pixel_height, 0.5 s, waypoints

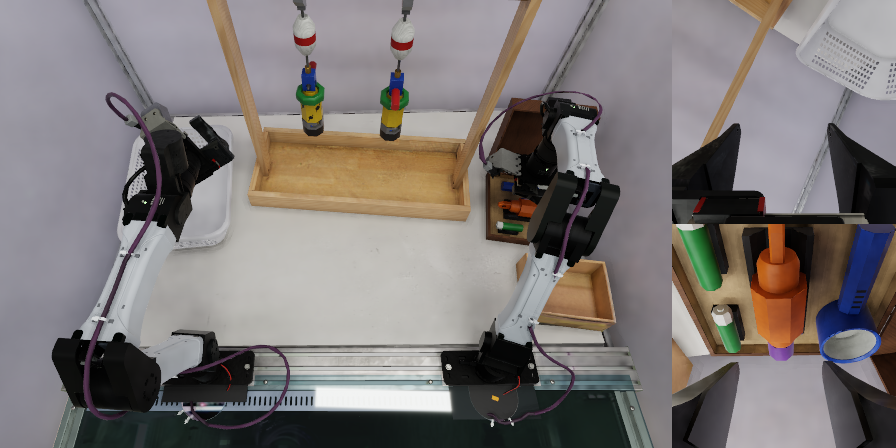R 476 850 566, 1 100 0, 18 0 98, 64. L -287 669 557, -10 36 93, -87 41 -26, 89. Camera 948, -2 87 50, 100 2 0

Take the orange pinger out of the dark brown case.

R534200059504501501499 L205153279
